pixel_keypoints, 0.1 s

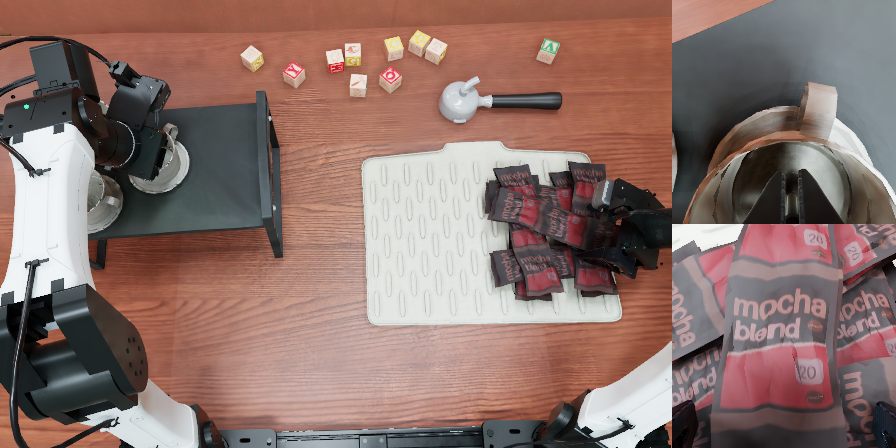R 401 14 867, -57 7 82, 36 -88 33, 83. L -264 -102 804, 16 -1 99, 94 29 -15, 6. Camera 895, -3 -35 -94

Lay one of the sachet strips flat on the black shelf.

R837506500748556501761473499 L272379500325398501313393499
